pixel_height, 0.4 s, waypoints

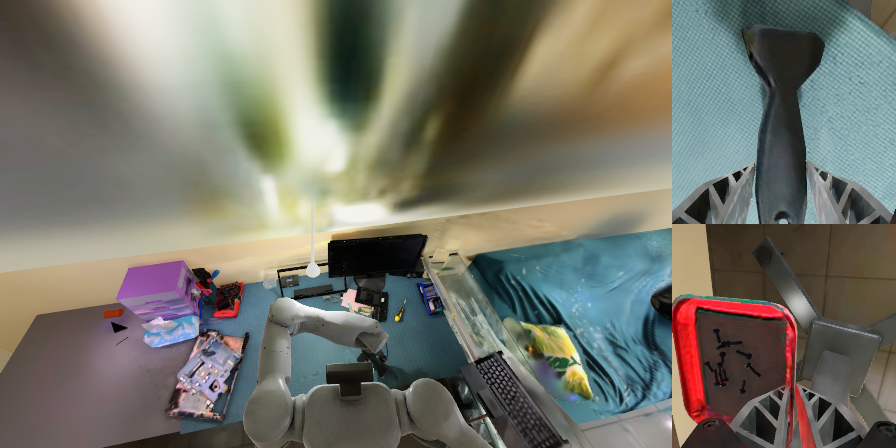R 323 1266 117, -20 94 27, 18 31 -93, 3. L 151 1169 327, 10 99 4, -70 10 -71, 31. Camera 1248, 1 74 67, 100 -1 0

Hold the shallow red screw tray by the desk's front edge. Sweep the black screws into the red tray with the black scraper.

R422417022499500499497 L365354067491489494469
